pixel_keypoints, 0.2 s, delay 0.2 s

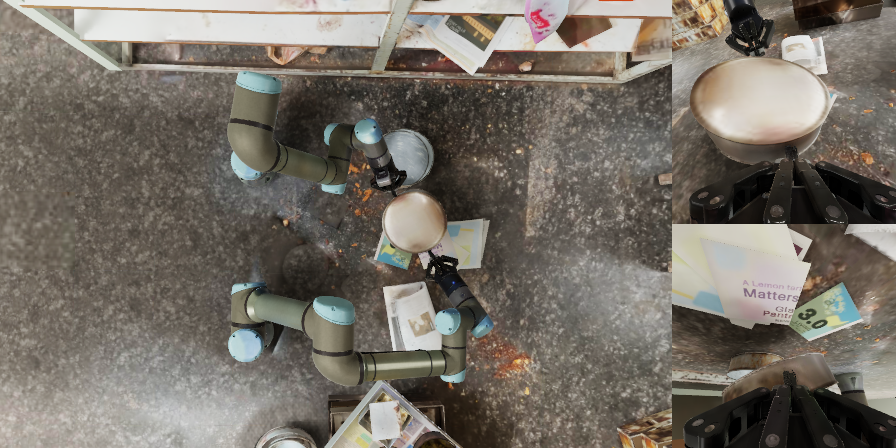R 325 102 1860, -43 -72 54, -86 50 -3, 0. L 200 -107 1855, 34 58 74, -94 25 24, 0. Camera 1995, 3 3 -100

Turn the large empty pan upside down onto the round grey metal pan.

R613584497596542499591545495 L548421496556458495561453498
